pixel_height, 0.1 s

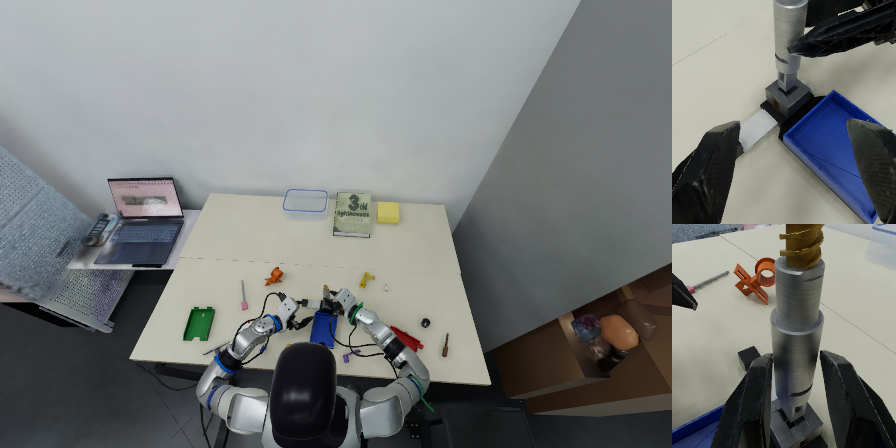R -46 915 399, -76 26 60, 62 0 79, 24. L -122 908 346, 68 50 54, 62 1 -79, 59. Camera 1021, -2 79 62, 100 2 0

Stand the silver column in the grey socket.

R328297102500500500476 L305311113500500500501
